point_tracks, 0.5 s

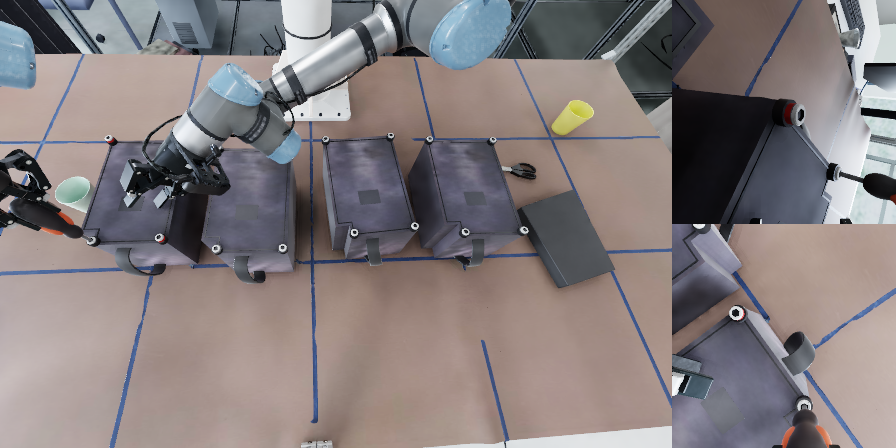R -472 -15 445, -5 37 93, -54 77 -34, 34. L -384 -45 562, -73 60 31, -38 2 -93, 55. Camera 705, 5 -41 -91
0: (-54.2, 173.9, 0.334)
1: (54.5, 202.1, 0.455)
2: (24.1, 227.6, 0.436)
10: (178.3, 161.3, 0.524)
11: (124.9, 200.5, 0.527)
12: (163.0, 202.5, 0.597)

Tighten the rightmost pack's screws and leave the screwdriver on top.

0: (-52.9, 176.4, 0.336)
1: (51.6, 213.7, 0.450)
2: (30.9, 220.2, 0.444)
10: (179.9, 162.1, 0.527)
11: (127.3, 201.3, 0.531)
12: (165.2, 203.0, 0.601)
